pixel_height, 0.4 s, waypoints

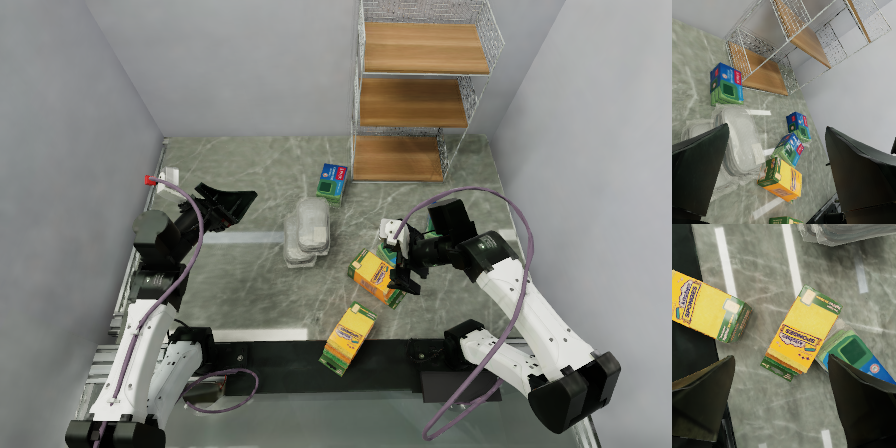R 139 763 343, -74 66 15, 16 -6 99, 85. L -197 642 445, 48 1 88, 60 -73 -32, 85. Camera 951, 1 86 51, 100 -1 0

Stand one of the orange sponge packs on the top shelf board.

R381282173511445470500 L239198309
